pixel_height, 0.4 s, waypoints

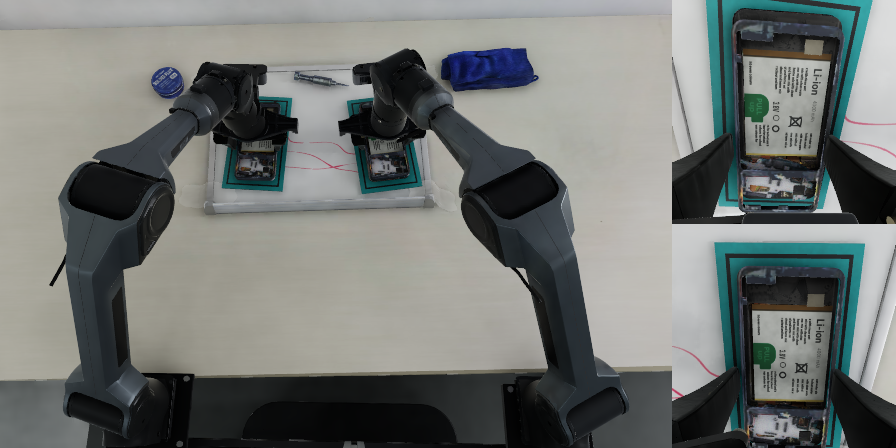R 78 820 453, 0 100 10, 99 -1 12, 73. L -153 822 448, 1 100 7, 100 0 -3, 73. Camera 847, -1 94 33, 100 1 0

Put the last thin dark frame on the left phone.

R384139027500500500487 L256137032503500499487
